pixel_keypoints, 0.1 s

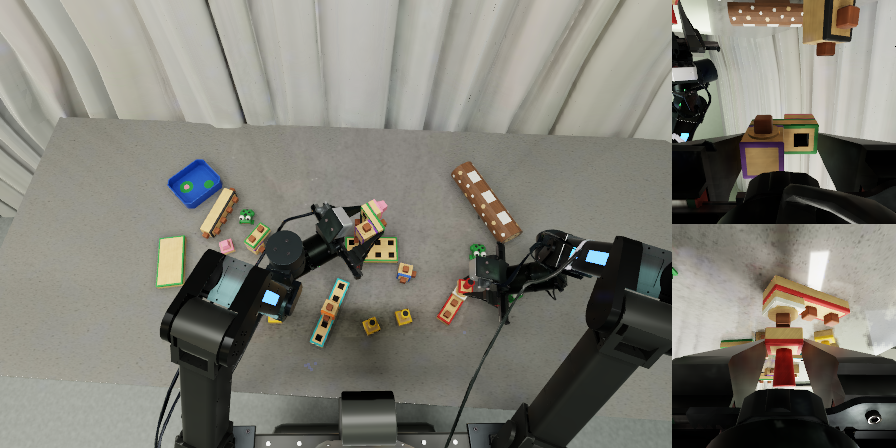R 293 139 893, -67 24 70, -14 89 -44, 31. L 65 -4 784, 86 -46 21, -51 -78 37, 63. Camera 936, -2 -43 -90

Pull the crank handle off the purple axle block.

R685583503632587496632601511 L480541500527485490539510509
